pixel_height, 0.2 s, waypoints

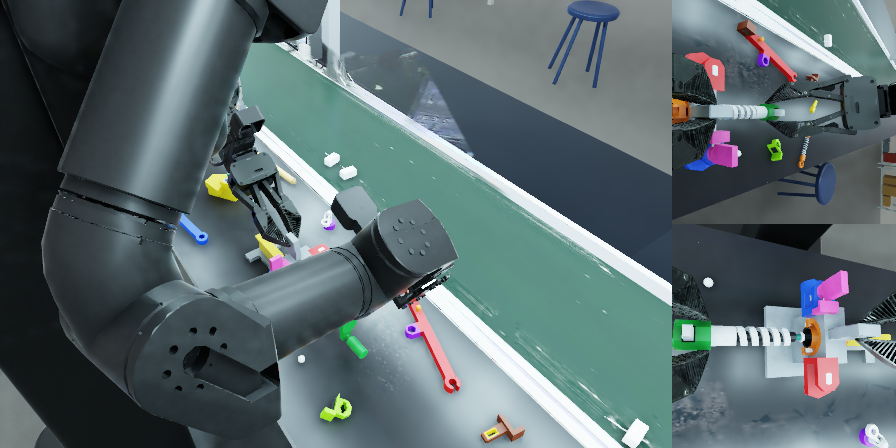R 12 640 505, -34 89 31, 79 9 61, 29. L -81 595 631, 51 50 -70, -81 0 -59, 12. Camera 717, 0 66 75, 100 0 0

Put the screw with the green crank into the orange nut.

R341312077500500500471 L290241123500500500488
